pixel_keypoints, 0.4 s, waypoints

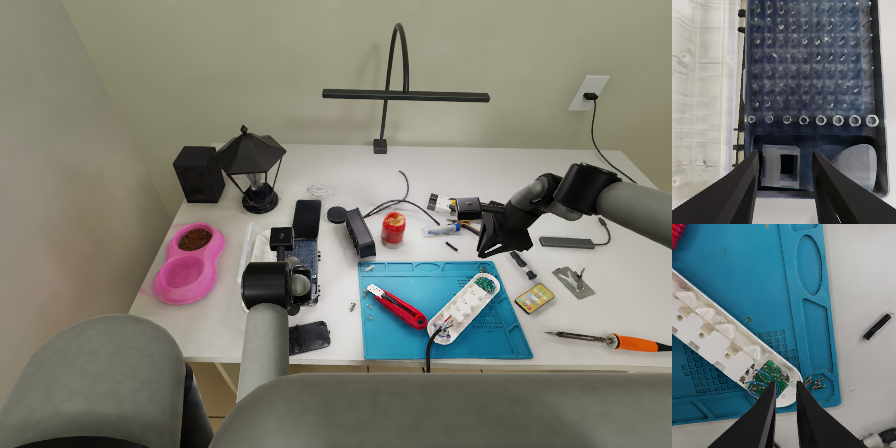R 303 56 683, -27 66 70, 14 -69 71, 13. L -99 131 681, -3 20 98, 100 -2 3, 34. Base. Camera 639, 1 -69 -73

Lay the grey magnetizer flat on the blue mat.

R684481500647552497645530503 L445598507467598506438599506 B500500500
